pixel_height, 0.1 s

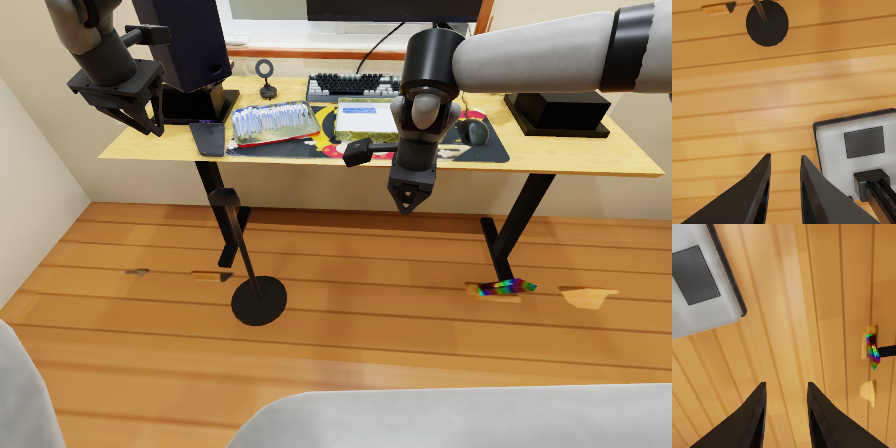R 118 387 421, 0 100 0, 26 -1 97, 25. L -278 256 449, 4 98 21, 98 1 -22, 18. Base. Camera 530, -1 72 69, 100 1 0

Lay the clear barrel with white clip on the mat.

R406204142500500500499 L151127274500500500501 B509496502
